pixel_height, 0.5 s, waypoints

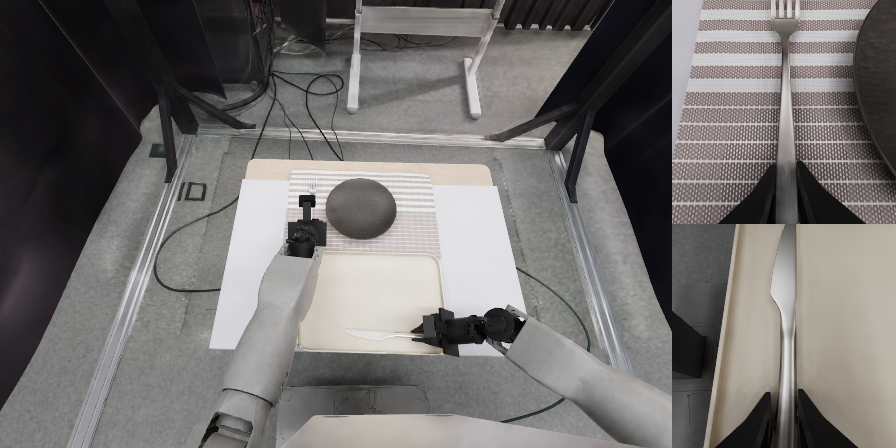R 200 858 128, -72 70 1, 3 1 100, 16. L -74 856 435, 1 73 69, 100 0 -2, 13. Base. Head 0 64. Camera 875, 0 89 46, 100 0 0

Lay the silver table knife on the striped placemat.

R417334018501501499484 L310224020500500500515 B500500500
